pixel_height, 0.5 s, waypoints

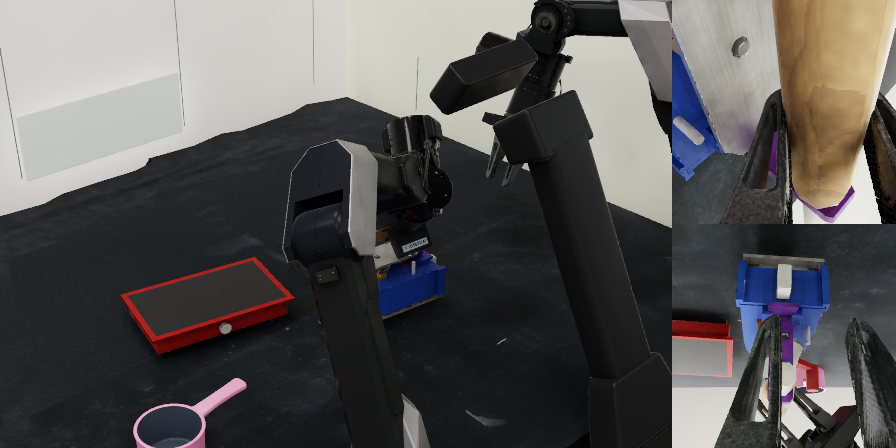R 245 664 1341, -35 90 -28, 64 1 -77, 31. L 68 688 1223, -24 68 70, -39 -72 57, 31. Camera 843, 0 49 87, 100 0 0

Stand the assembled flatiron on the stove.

R501174178500500500501 L255201198499506501483
